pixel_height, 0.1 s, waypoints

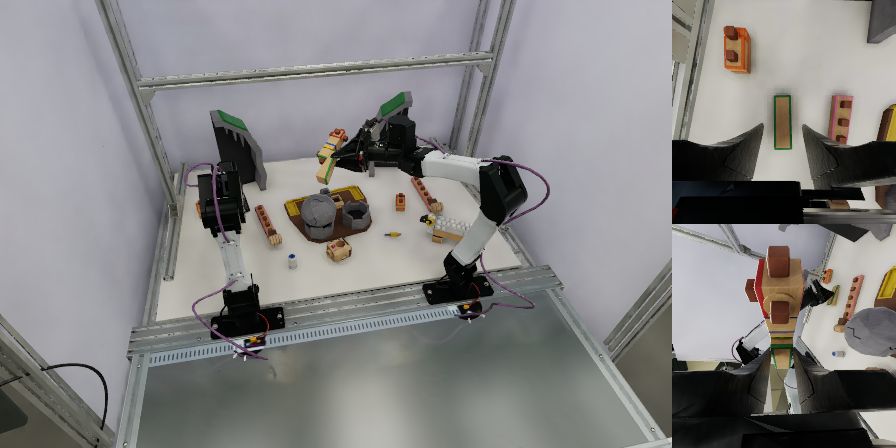R -3 679 988, -96 9 25, 16 95 25, 31. L -359 943 1042, -32 73 60, 89 1 46, 59. Camera 999, 0 69 73, 100 0 0

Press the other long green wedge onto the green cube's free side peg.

R336159319500500500469 L230211065505499501501
